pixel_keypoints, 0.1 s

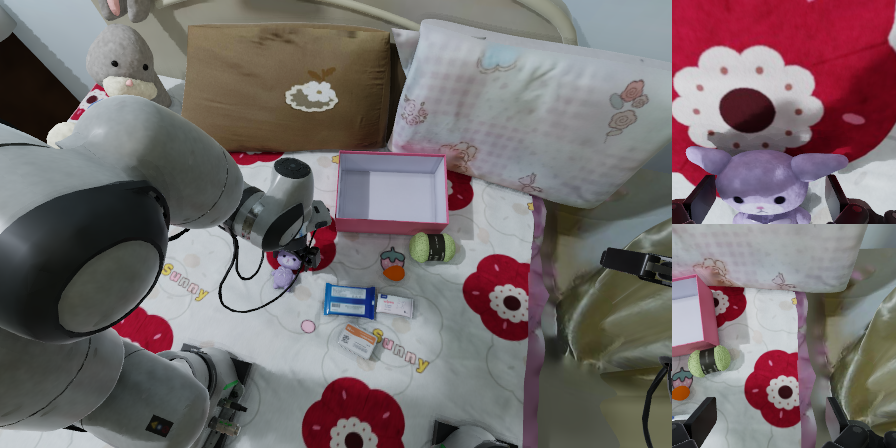R 431 60 471, 13 -3 99, 96 25 -12, 90. L -120 104 888, -11 60 80, 91 38 -16, 89. Camera 867, 0 -40 -92

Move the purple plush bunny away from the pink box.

L454519497473569498437545497
